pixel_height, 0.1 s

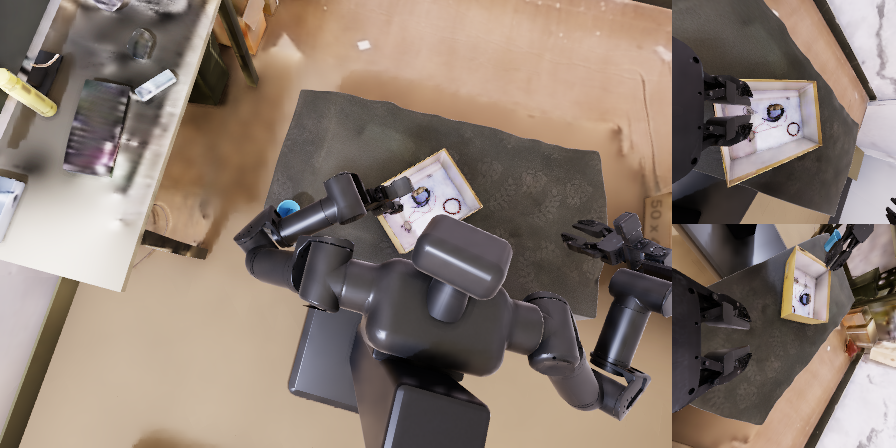R 701 1142 162, -33 83 45, 81 0 59, 34. L 197 1238 280, 51 83 23, 38 2 -92, 18. Camera 1403, 0 99 16, 100 0 0

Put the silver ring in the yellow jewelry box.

R571231261500500500501 L405211133496498502482
